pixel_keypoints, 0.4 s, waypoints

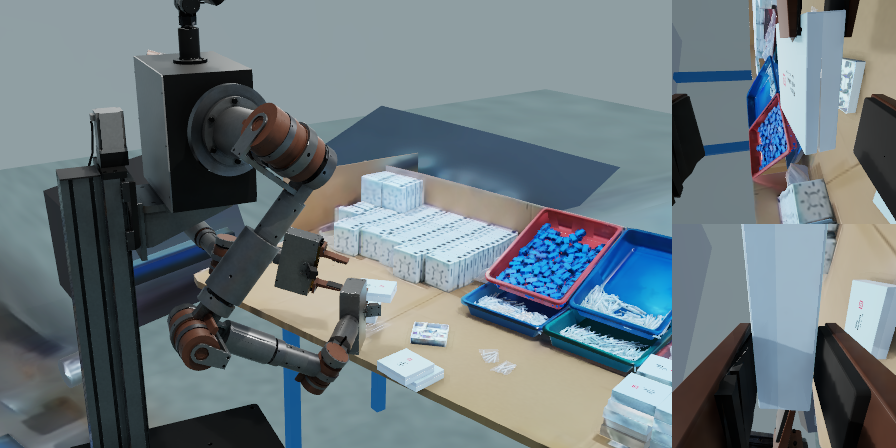R 59 168 1813, 21 -32 92, 0 95 33, 23. L 9 117 1856, 96 27 -12, -21 91 37, 63. Base. Camera 910, 0 -94 -34

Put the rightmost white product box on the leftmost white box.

R514640501525601503524613499 L457555497501597496507554498 B500500500
